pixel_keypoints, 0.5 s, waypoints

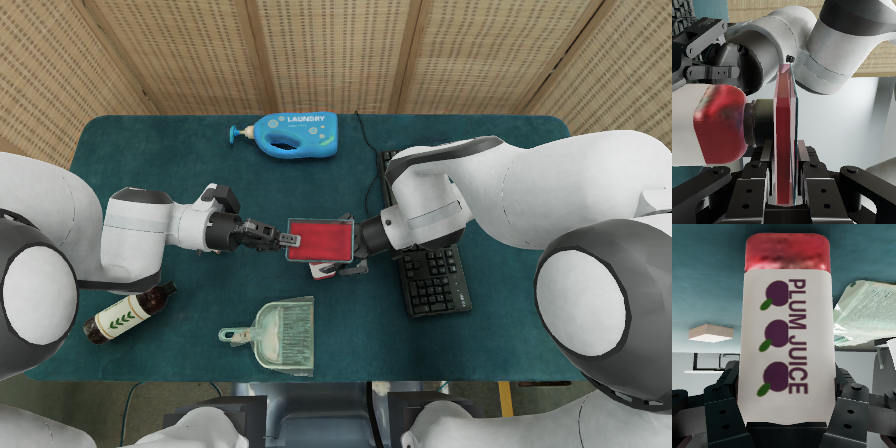R -27 70 796, -88 36 30, 25 90 -36, 51. L -88 35 697, 99 15 -6, 0 -37 -93, 14. Camera 861, 0 -37 -93

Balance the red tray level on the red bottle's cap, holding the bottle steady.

R537518500486537491490557509 L395511506454523515455528497
